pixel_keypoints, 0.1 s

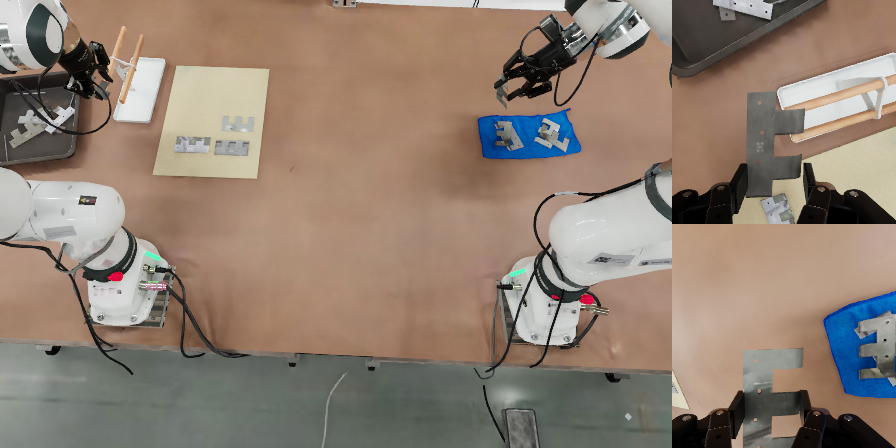R 450 -356 1110, -58 34 74, 78 50 38, 51. L -599 -351 1068, -2 26 96, 34 -90 25, 51. Camera 1067, 2 -37 -93

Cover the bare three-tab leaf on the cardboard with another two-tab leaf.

R697259509648287502658304503 L261248503290282500282306504
